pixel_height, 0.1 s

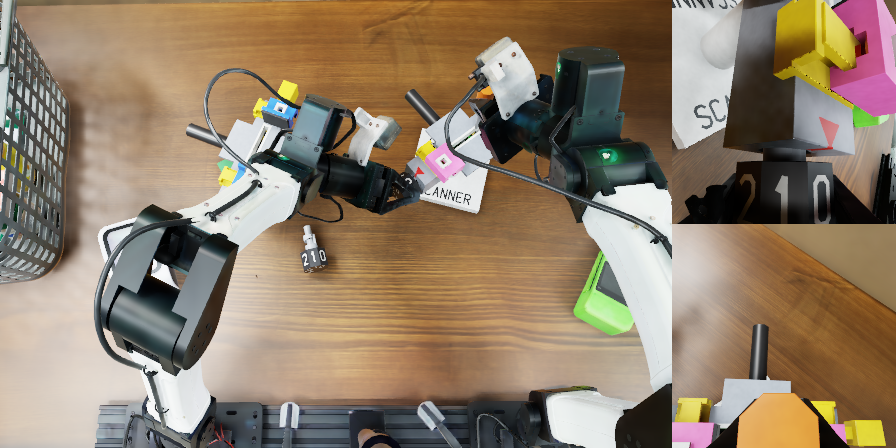R 189 675 387, -38 63 68, 79 -17 60, 20. L 93 808 310, 86 51 2, 45 -73 -52, 40. Camera 906, -1 95 30, 100 1 0

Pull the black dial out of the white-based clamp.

R483103226500500500480 L404191098500500500484
